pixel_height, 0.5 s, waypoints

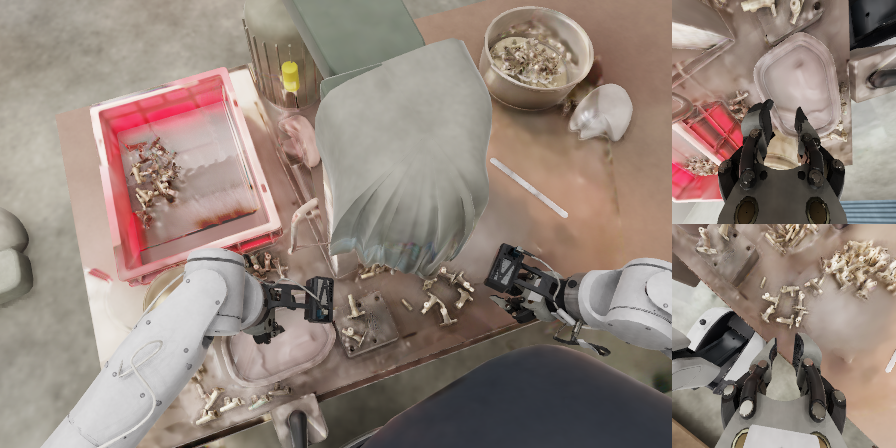R 283 810 208, -50 82 27, 47 1 88, 23. L -99 823 167, 23 97 8, -1 8 -100, 28. Camera 937, 0 92 38, 100 0 0

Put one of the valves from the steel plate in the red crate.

R498293127500500500499 L349329075497527511499
